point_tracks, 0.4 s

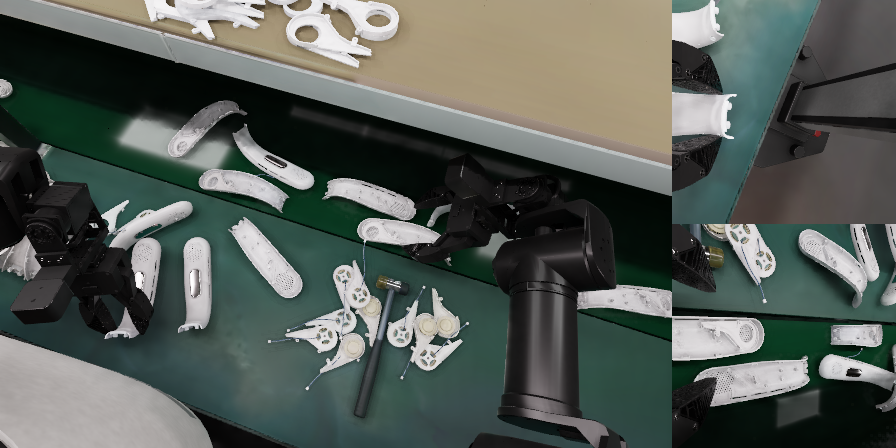R 137 7 753, -61 12 79, 32 -87 38, 85. L -356 183 678, 4 80 59, -100 7 -3, 41. Camera 759, 0 -40 -91
0: (462.0, 219.7, 0.658)
1: (400.7, 252.1, 0.733)
2: (414.8, 204.2, 0.772)
10: (101.2, 280.2, 0.607)
11: (110.3, 331.9, 0.677)
12: (146.3, 329.2, 0.679)

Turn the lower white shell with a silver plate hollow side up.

0: (462.0, 219.8, 0.658)
1: (400.8, 252.3, 0.733)
2: (414.9, 204.2, 0.772)
10: (94.4, 275.6, 0.590)
11: (107.6, 328.7, 0.661)
12: (138.3, 326.3, 0.663)
